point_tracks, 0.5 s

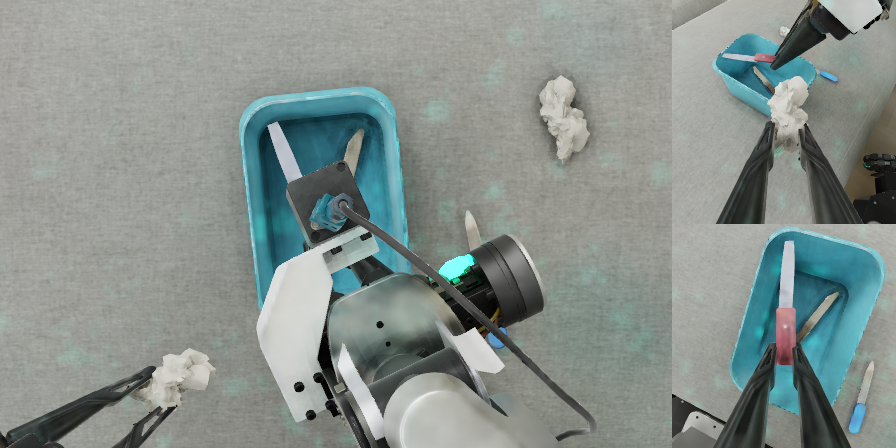R -5 12 617, -29 -45 85, 90 -42 9, 11. L -96 90 568, 73 -51 46, 60 80 -6, 17. Camera 707, 0 -2 -100
0: (401.8, 369.4, 0.515)
1: (301.6, 258.7, 0.615)
2: (352.7, 235.0, 0.618)
10: (-67.0, 556.6, 0.513)
11: (166.9, 431.8, 0.567)
12: (123.8, 373.1, 0.570)

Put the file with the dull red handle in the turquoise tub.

0: (396.6, 351.5, 0.575)
1: (309.8, 252.4, 0.675)
2: (353.0, 232.6, 0.678)
10: (-66.9, 556.8, 0.513)
11: (157.5, 418.9, 0.568)
12: (133.5, 386.2, 0.569)
